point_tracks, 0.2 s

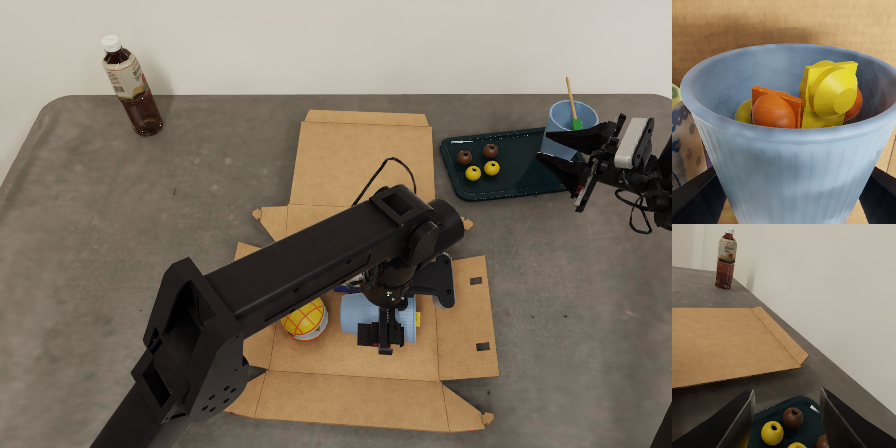R 332 -121 761, -82 -38 42, 52 -81 29, 38. L 55 134 721, -8 56 82, -6 82 -57, 69. Camera 718, -1 -57 -82
0: (631.1, 172.2, 0.711)
1: (540.8, 161.1, 0.753)
2: (555.4, 132.5, 0.770)
10: (386.7, 275.9, 0.622)
11: (372.8, 343.5, 0.695)
12: (373.5, 287.4, 0.746)

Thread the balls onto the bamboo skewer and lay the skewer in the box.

0: (650.9, 175.4, 0.725)
1: (562.1, 162.1, 0.782)
2: (578.6, 129.6, 0.770)
10: (385.5, 276.3, 0.622)
11: (370.2, 339.8, 0.698)
12: (370.9, 292.3, 0.742)
